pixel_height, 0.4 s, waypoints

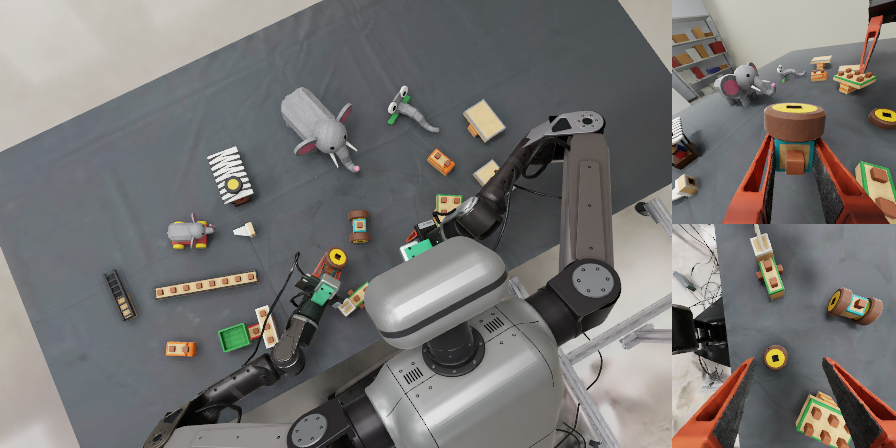R 186 1155 171, -38 91 -17, -38 1 93, 71. L -14 1163 150, 39 28 88, 86 21 -46, 31. Camera 1281, 0 98 21, 100 0 0

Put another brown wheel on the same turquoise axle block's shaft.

R433261081505484494501 L331264118500500500488
